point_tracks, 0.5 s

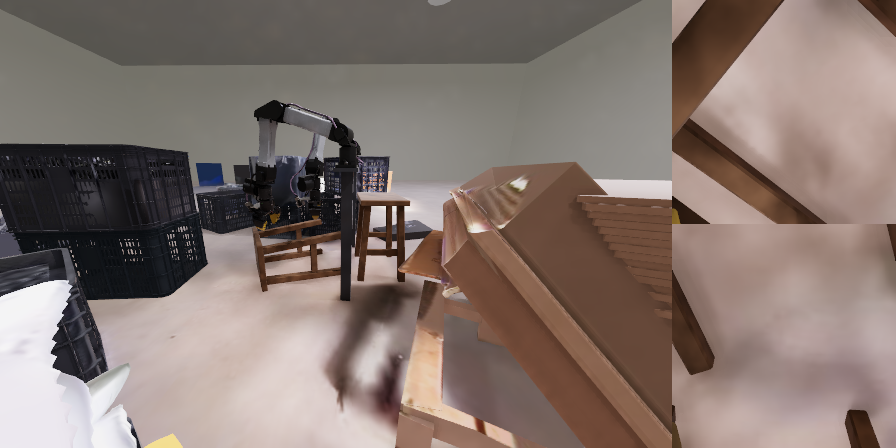R -109 -48 1122, -3 94 34, -9 -34 94, 76. L -321 3 1011, -8 87 49, 39 -42 82, 75. Camera 545, 0 -97 -26
0: (315.2, 192.4, 1.081)
1: (315.3, 217.8, 1.077)
2: (315.3, 212.3, 1.167)
10: (266.3, 201.4, 0.952)
11: (274.6, 220.5, 1.050)
12: (261.6, 229.1, 0.972)

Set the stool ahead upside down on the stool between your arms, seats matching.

0: (298.2, 189.8, 1.173)
1: (293.9, 211.9, 1.140)
2: (292.3, 209.9, 1.230)
10: (296.6, 199.5, 0.956)
11: (288.2, 221.5, 1.021)
12: (290.4, 227.5, 0.934)
